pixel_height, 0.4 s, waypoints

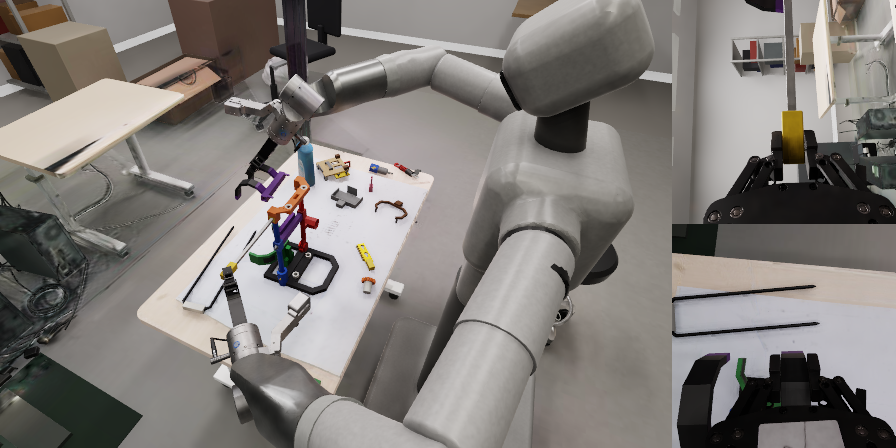R -211 543 775, -57 81 16, 30 3 95, 20. L -216 589 465, -38 -1 93, -2 100 0, 16. Camera 844, 0 69 72, 100 0 0

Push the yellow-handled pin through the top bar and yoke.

R257175280501508501480 L229276255500500500484
